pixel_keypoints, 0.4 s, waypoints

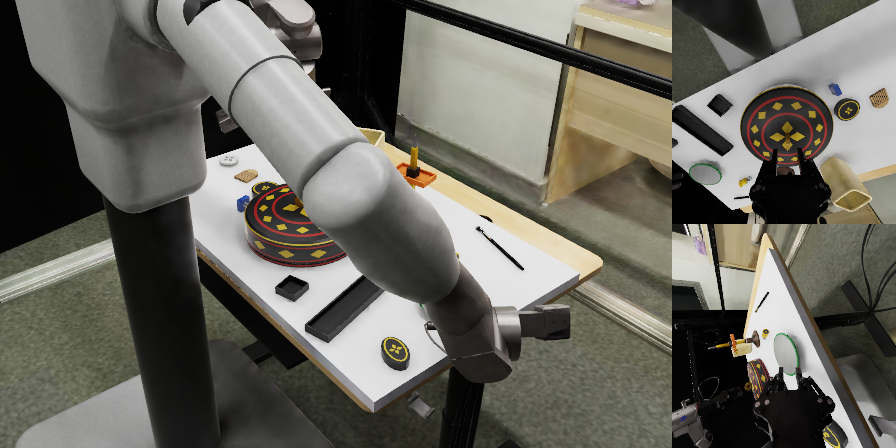R 189 135 1125, 3 -1 100, -2 100 1, 21. L -64 -83 1320, 1 83 56, -28 -53 80, 35. Camera 783, 0 -83 -55

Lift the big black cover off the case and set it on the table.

R629643500618605500618648500 L467370515464446513470465516
